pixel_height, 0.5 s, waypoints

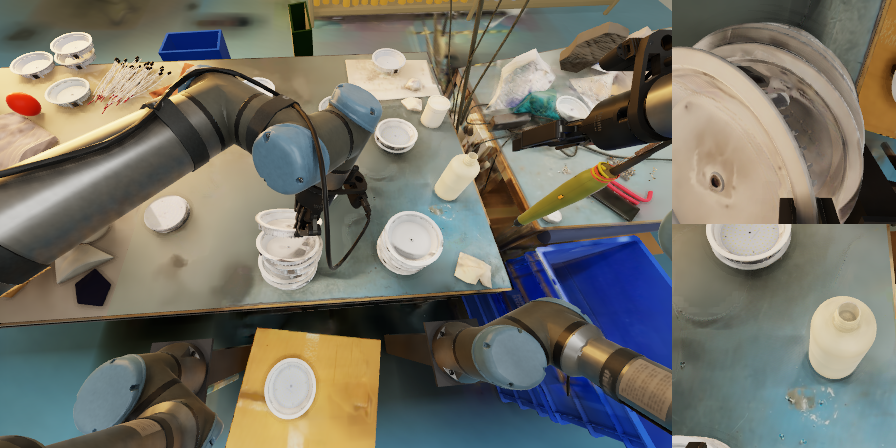R 401 340 334, -6 87 48, 99 2 10, 87. L -66 511 220, -32 92 -23, 27 -14 -95, 12. Camera 766, 4 91 42, 100 -4 0

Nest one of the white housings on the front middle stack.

L304216258506496502488
